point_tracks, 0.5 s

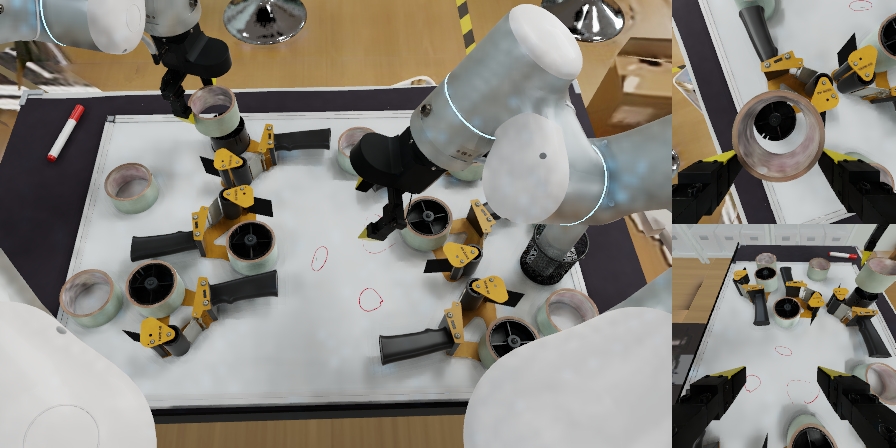R 40 -18 849, -47 47 75, -3 -85 52, 86. L -248 -226 1017, 2 50 86, -31 83 -47, 83. Camera 894, 0 -51 -86
0: (405.9, 170.3, 0.759)
1: (363.7, 242.4, 0.821)
2: (360.2, 184.2, 0.876)
10: (185.0, 51.2, 0.913)
11: (189.7, 122.1, 0.993)
12: (213.3, 81.9, 1.041)

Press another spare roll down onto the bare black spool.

0: (405.8, 170.2, 0.759)
1: (363.7, 242.6, 0.821)
2: (360.2, 184.1, 0.876)
10: (190.0, 53.6, 0.922)
11: (198.6, 116.3, 1.010)
12: (213.6, 89.8, 1.042)
